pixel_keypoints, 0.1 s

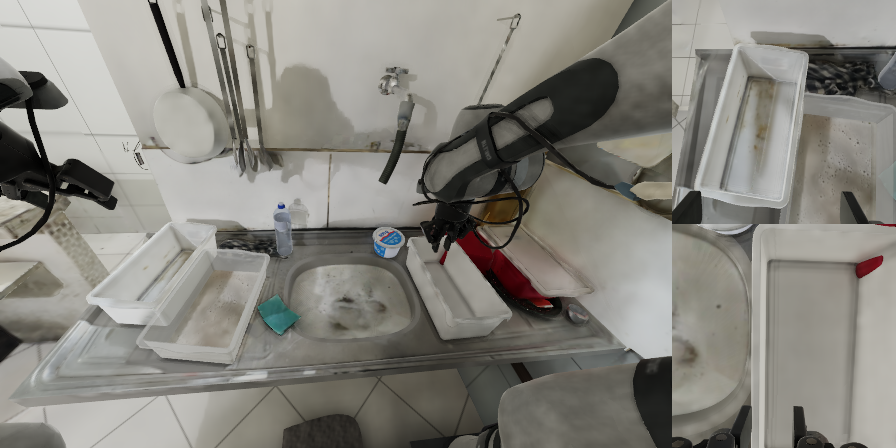R 288 62 640, 7 78 63, 99 -12 4, 30. L -418 -30 387, -10 40 91, 99 -1 11, 89. Camera 627, 5 -80 -60

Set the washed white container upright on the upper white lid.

R603499542582550534606547534
